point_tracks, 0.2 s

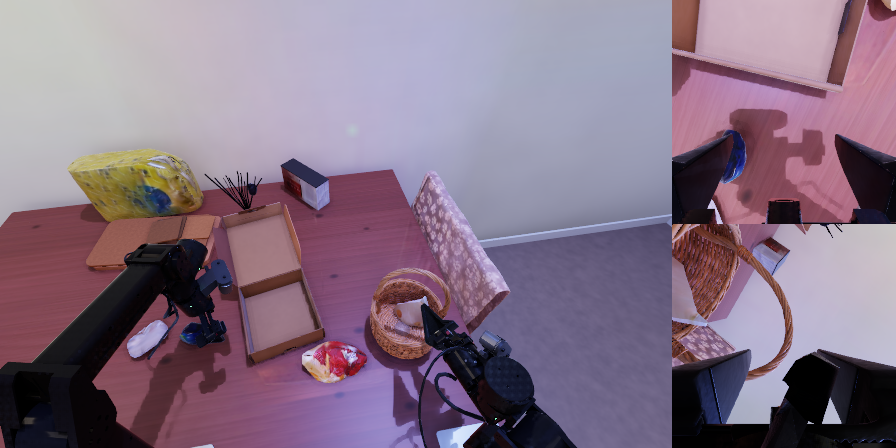R 186 179 616, -36 -59 72, -54 -50 -68, 60. L -279 231 721, 17 69 71, 53 54 -65, 87. Camera 801, -3 -69 -72
0: (471.4, 371.7, 0.529)
1: (437.1, 320.7, 0.643)
2: (423.5, 308.3, 0.589)
10: (188.8, 297.1, 0.636)
11: (221.5, 342.6, 0.686)
12: (208.6, 307.5, 0.756)

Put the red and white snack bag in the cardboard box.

0: (470.9, 370.9, 0.529)
1: (438.5, 319.7, 0.643)
2: (427.1, 305.0, 0.589)
10: (198.5, 299.0, 0.633)
11: (231.0, 344.1, 0.684)
12: (217.6, 308.1, 0.754)
